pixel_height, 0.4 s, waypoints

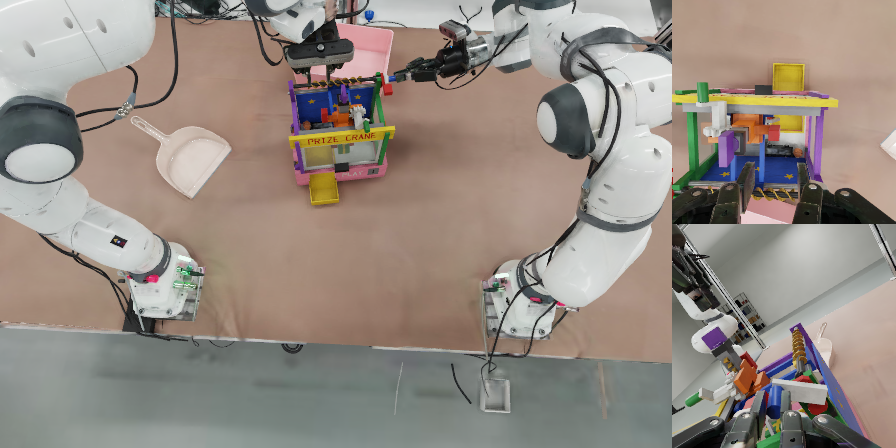R 178 793 695, -96 14 -23, -13 52 85, 14. L -37 665 580, 0 100 0, -99 0 -17, 36. Camera 1090, 1 95 32, 100 -1 0

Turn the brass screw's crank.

R399083281503502499486 L318077425500500500501
